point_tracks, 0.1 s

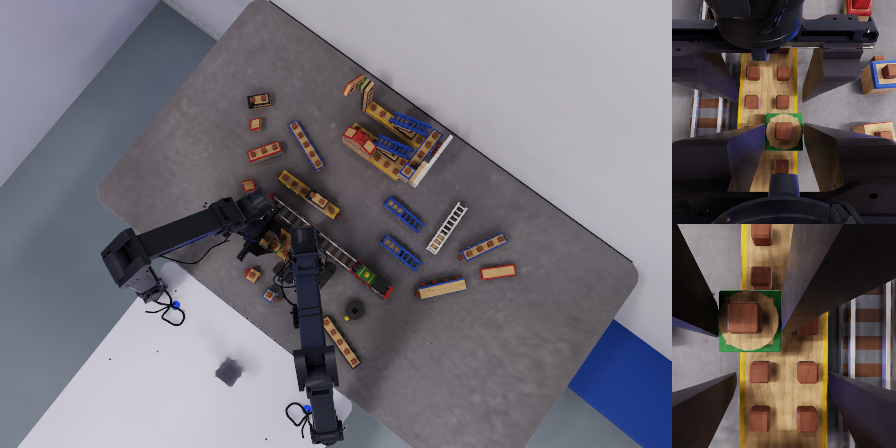R -119 78 1506, -25 -8 96, 61 -79 9, 76. L -166 57 1461, 41 42 81, -61 79 -11, 30. Camera 1526, -1 -13 -99
0: (301.6, 258.1, 1.390)
1: (282.6, 265.7, 1.502)
2: (303.9, 238.3, 1.511)
10: (250.6, 226.5, 1.364)
11: (268.6, 252.7, 1.458)
12: (280.2, 237.9, 1.464)

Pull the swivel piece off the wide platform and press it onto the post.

0: (301.7, 258.0, 1.384)
1: (282.2, 265.5, 1.495)
2: (303.6, 237.9, 1.504)
10: (250.7, 226.5, 1.364)
11: (272.1, 248.1, 1.460)
12: (276.8, 242.3, 1.462)
